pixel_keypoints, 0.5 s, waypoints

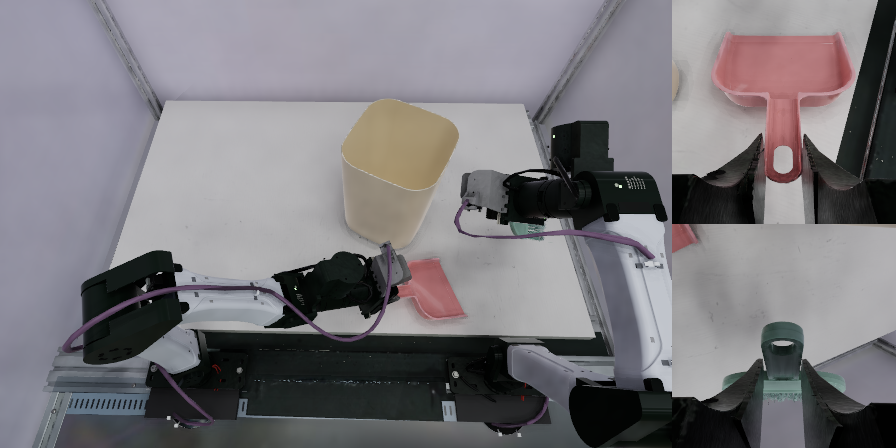R 313 -36 700, -30 -2 95, 10 -100 1, 24. L 120 137 769, 88 -4 46, 29 82 -49, 26. Camera 835, -1 -50 -87

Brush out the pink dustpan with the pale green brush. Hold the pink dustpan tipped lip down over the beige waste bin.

R708483560669511551667496556 L500625545550618557546605539
